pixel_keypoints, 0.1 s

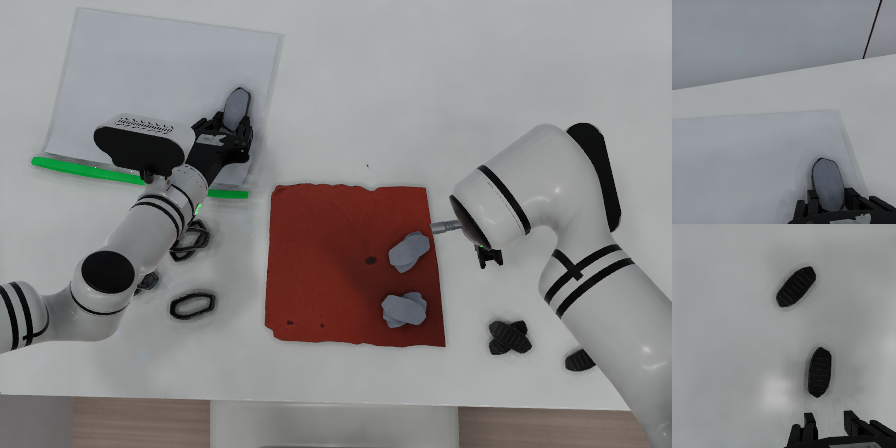R 170 8 778, 14 9 99, 19 98 -11, 30. L -139 -131 868, 24 -60 76, 97 20 -16, 30. Camera 843, -14 -9 -99

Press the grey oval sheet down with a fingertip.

R659492500646472500654540500 L360425503411355504383348502
